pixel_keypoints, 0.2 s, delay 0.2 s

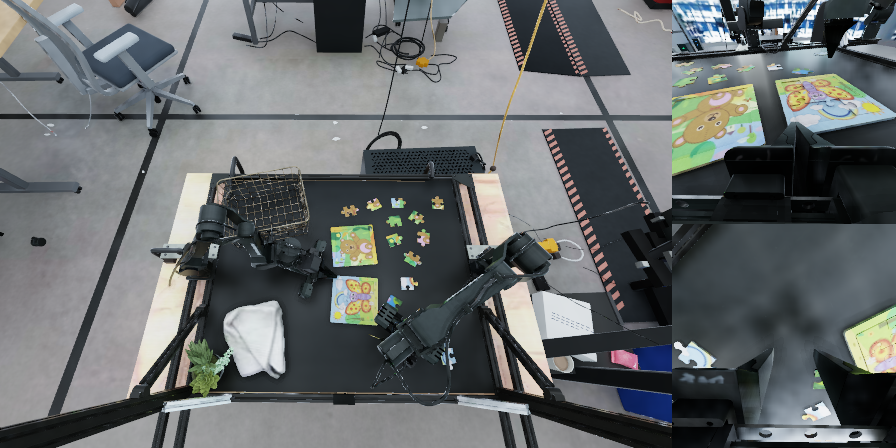R 197 320 808, 1 42 91, -81 -54 25, 47. L -9 172 907, 90 37 22, -27 88 -39, 0. Camera 910, 0 -42 -91

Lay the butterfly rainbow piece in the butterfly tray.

R620682485616685497590682478 L464559501496583503498574503
